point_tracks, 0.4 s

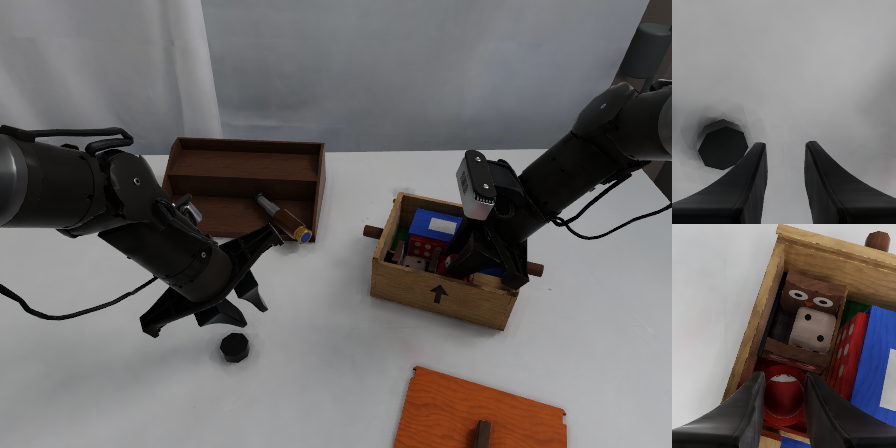R 147 44 560, -53 60 60, 7 -68 73, 22. L -102 95 525, 37 54 76, 81 -59 3, 22. Camera 485, -1 -74 -67
0: (533.6, 198.1, 0.488)
1: (458.4, 273.0, 0.545)
2: (454.1, 248.0, 0.575)
10: (181.8, 255.3, 0.434)
11: (261.7, 295.7, 0.525)
12: (231.8, 317.7, 0.524)

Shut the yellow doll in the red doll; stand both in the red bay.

0: (530.2, 208.7, 0.498)
1: (455.9, 274.7, 0.563)
2: (454.1, 262.8, 0.578)
10: (181.9, 255.3, 0.434)
11: (261.9, 295.6, 0.525)
12: (231.6, 317.8, 0.524)
